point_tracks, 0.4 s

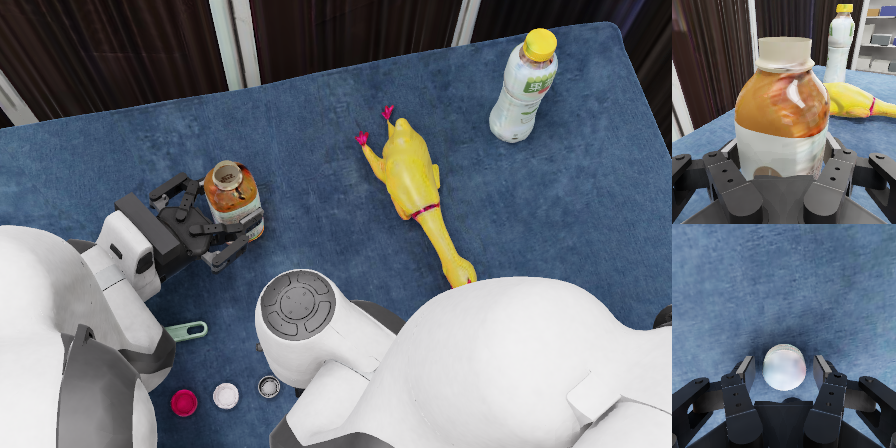R -32 197 1013, 1 38 92, 2 92 -38, 53. L -133 -34 1045, 70 -52 49, 69 67 -28, 64. Camera 1038, 0 -38 -93
0: (307.3, 356.3, 0.903)
1: (311.0, 349.3, 1.027)
2: (311.2, 406.1, 1.000)
10: (162.9, 246.5, 0.986)
11: (257.0, 219.7, 1.033)
12: (215.5, 177.9, 1.057)

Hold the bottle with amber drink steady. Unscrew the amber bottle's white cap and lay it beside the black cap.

0: (312.6, 341.5, 0.879)
1: (316.4, 331.9, 1.006)
2: (315.3, 398.4, 0.974)
10: (162.8, 246.5, 0.986)
11: (262.3, 225.0, 1.030)
12: (210.6, 172.8, 1.059)
